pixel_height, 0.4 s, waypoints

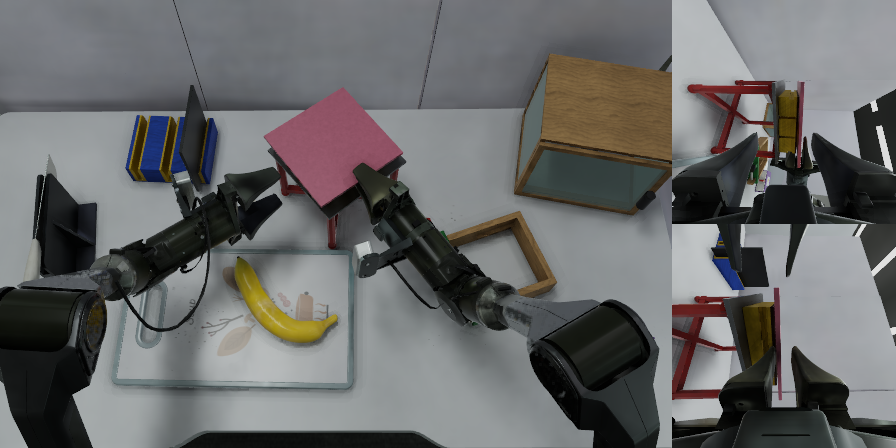R 26 809 439, -59 -2 81, 1 -100 -2, 19. L -107 837 433, 80 11 58, 9 -99 7, 68. Camera 999, -1 91 41, 100 2 0

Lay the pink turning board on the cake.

R364178183498501499501 L271189162500500500501
